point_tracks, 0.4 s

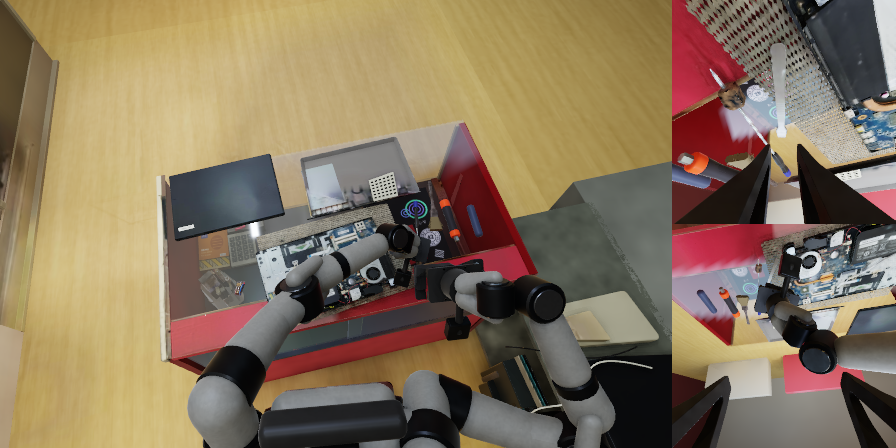R 212 99 848, -9 -13 99, -99 9 -8, 89. L 211 71 1203, 11 11 99, -96 -24 13, 21. Camera 1162, -2 -47 -88
0: (461.8, 288.0, 0.730)
1: (464.5, 269.1, 0.853)
2: (413.2, 274.5, 0.844)
10: (410.9, 246.1, 1.084)
11: (401.2, 246.7, 1.205)
12: (414.9, 250.2, 1.200)

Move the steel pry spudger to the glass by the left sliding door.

10: (410.4, 247.8, 1.093)
11: (399.2, 248.0, 1.215)
12: (416.4, 252.4, 1.208)
